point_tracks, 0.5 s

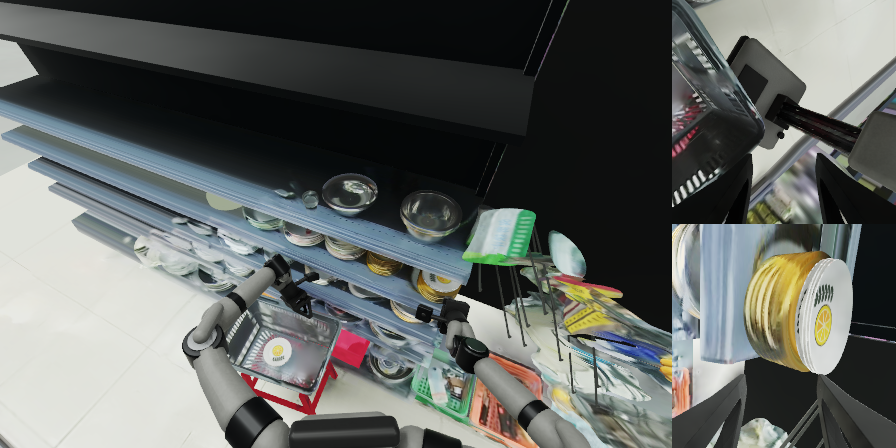R 348 258 962, 10 -17 98, 16 -97 -19, 45. L -100 306 1043, 51 80 32, 50 4 -87, 40. Camera 996, -3 -69 -72
0: (457.8, 324.7, 0.844)
1: (444.3, 315.2, 0.968)
2: (449.0, 296.3, 0.955)
10: (287.3, 287.6, 1.005)
11: (310.5, 316.0, 1.017)
12: (303.3, 311.0, 1.069)

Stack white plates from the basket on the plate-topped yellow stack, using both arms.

0: (457.0, 325.7, 0.844)
1: (443.5, 316.4, 0.967)
2: (448.2, 297.3, 0.956)
10: (287.3, 287.6, 1.005)
11: (310.6, 316.0, 1.017)
12: (303.3, 310.9, 1.069)
